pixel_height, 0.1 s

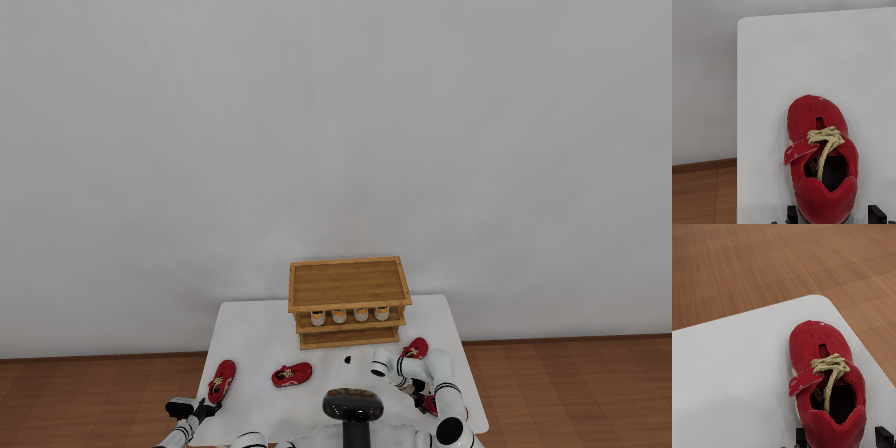R 349 1314 307, 62 76 -17, -26 0 -97, 61. L -500 1312 301, 6 77 64, 100 0 -9, 61. Camera 1366, 0 72 70, 100 1 0

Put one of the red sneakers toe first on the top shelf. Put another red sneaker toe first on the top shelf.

R430402049500500500501 L213398051500500500501
